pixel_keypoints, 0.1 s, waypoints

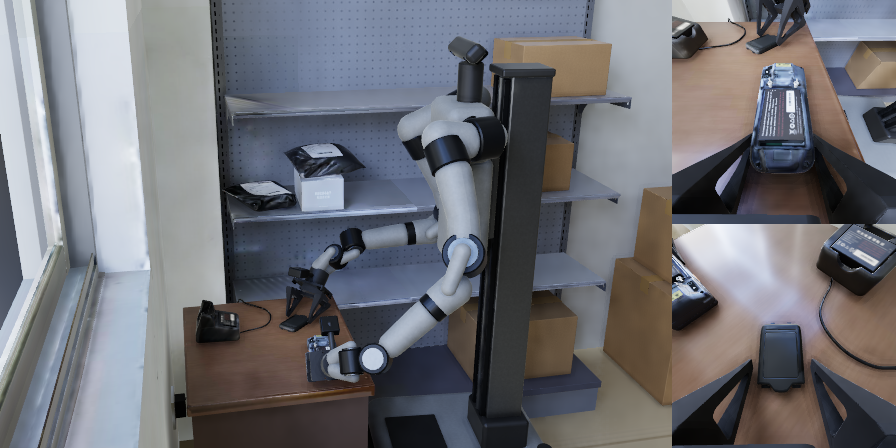R -98 246 2006, -40 86 -31, -82 -19 54, 70. L -19 336 1769, -14 22 97, 99 -6 16, 67. Camera 935, 0 -94 -34

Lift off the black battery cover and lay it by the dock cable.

R482579500479644499450630501 L499708501502710499484713503
